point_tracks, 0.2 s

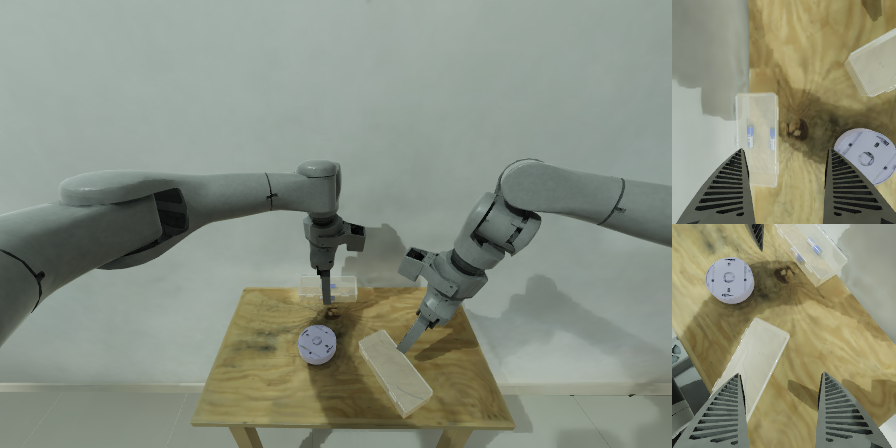R 175 243 623, -20 74 65, 57 -45 69, 101. L -23 164 751, 2 75 66, 0 66 -75, 104. Base. Camera 658, -1 -84 -54
0: (434.9, 300.8, 0.545)
1: (401.5, 349.9, 0.581)
2: (421.4, 312.0, 0.664)
10: (325.7, 254.2, 0.671)
11: (327.1, 303.1, 0.705)
12: (328.0, 265.9, 0.797)
base: (0.000, 0.000, 0.000)

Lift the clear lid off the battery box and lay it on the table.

0: (434.9, 300.8, 0.545)
1: (401.3, 350.2, 0.581)
2: (421.6, 311.8, 0.665)
10: (325.7, 254.1, 0.671)
11: (327.1, 303.2, 0.704)
12: (328.0, 265.7, 0.798)
base: (0.008, 0.001, 0.000)
